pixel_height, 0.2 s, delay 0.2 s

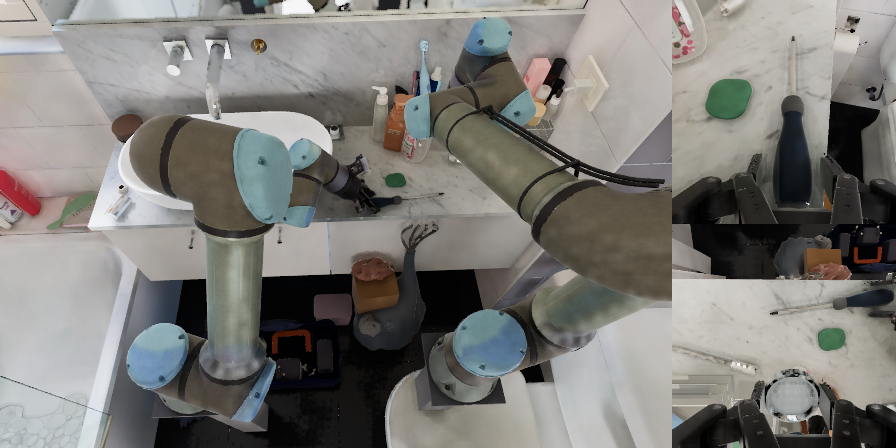R 267 750 733, -1 97 23, -100 0 -3, 51. L 92 959 657, 59 80 11, 22 -3 -98, 55. Camera 959, -1 85 52, 100 1 0

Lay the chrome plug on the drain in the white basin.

R447130209500500500460 L368186081499503511509
